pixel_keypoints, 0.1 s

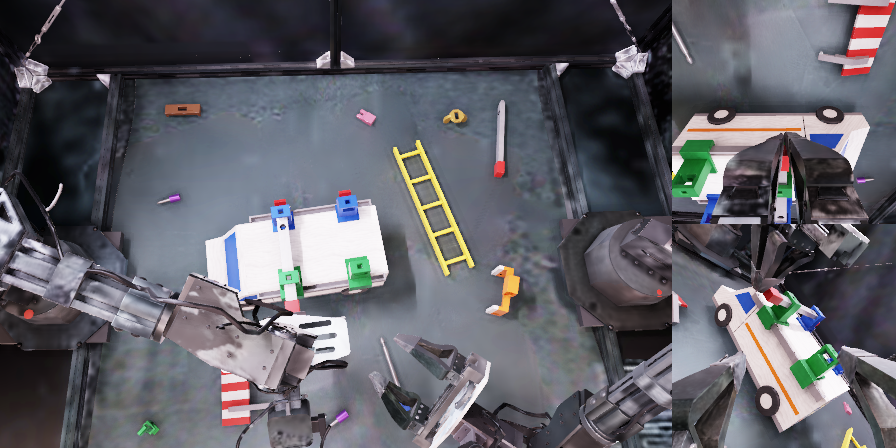R 71 181 646, -85 -50 15, 39 -80 -46, 67. L -62 144 667, -3 13 99, -99 13 -5, 0. Camera 822, 1 -34 -94

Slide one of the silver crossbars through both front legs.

R633779500538736502569667498 L447663497447652497462649497
